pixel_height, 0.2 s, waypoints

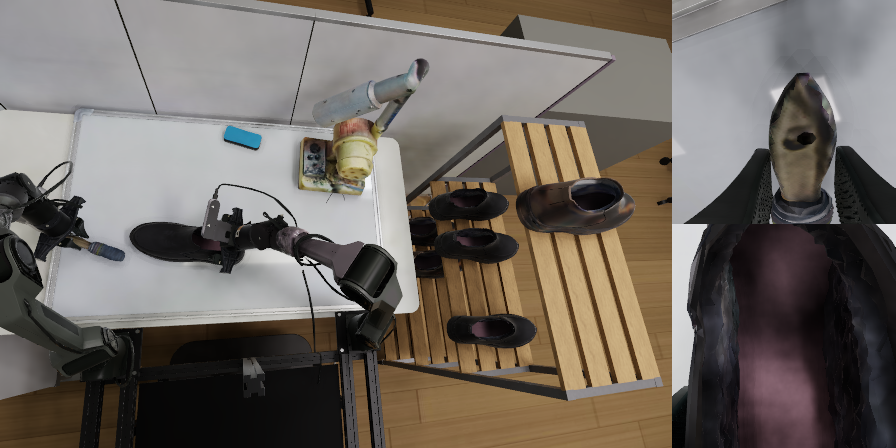R -81 961 234, -54 84 8, 10 -3 99, 75. L -410 998 227, 20 96 -19, 27 13 95, 25. Camera 1057, 23 93 30, 97 -24 0

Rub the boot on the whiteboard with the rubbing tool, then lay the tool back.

R217245093499498498459 L087241058493489496475
